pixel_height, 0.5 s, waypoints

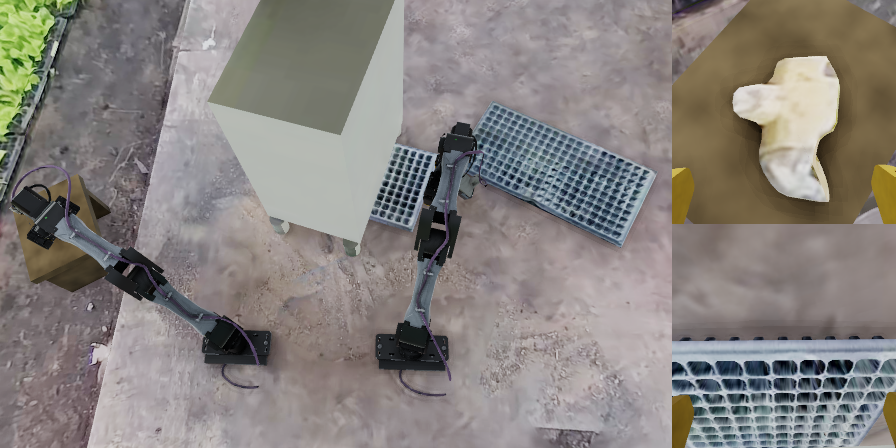R 149 1351 694, -23 97 7, -34 -2 -94, 93. L -929 1219 569, -59 76 28, 45 1 90, 87. Camera 1463, -10 91 40, 99 11 0

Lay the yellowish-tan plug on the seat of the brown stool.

R435187111500501499500 L052222256501499502501
